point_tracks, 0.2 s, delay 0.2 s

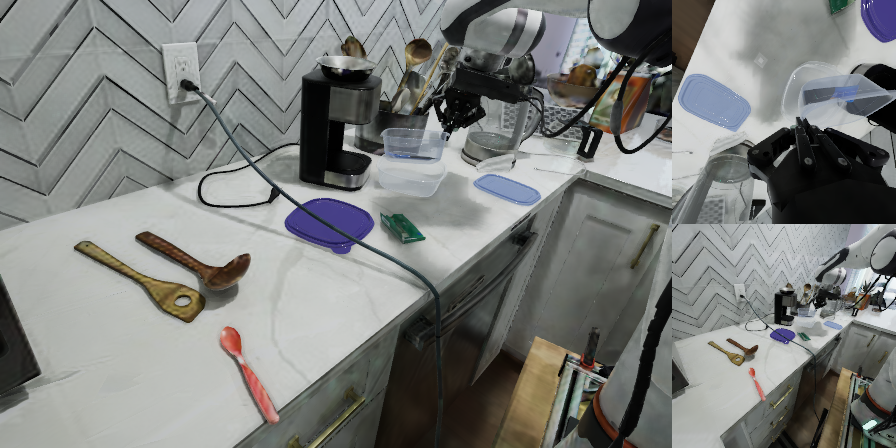R 265 -216 1017, -22 73 64, -97 -24 -6, 6. Camera 471, 7 -85 -53
0: (467.1, 87.4, 0.940)
1: (451.4, 135.7, 1.018)
2: (441.1, 133.0, 1.016)

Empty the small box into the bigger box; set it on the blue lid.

0: (466.9, 86.7, 0.921)
1: (450.0, 139.8, 0.977)
2: (442.4, 136.4, 0.985)
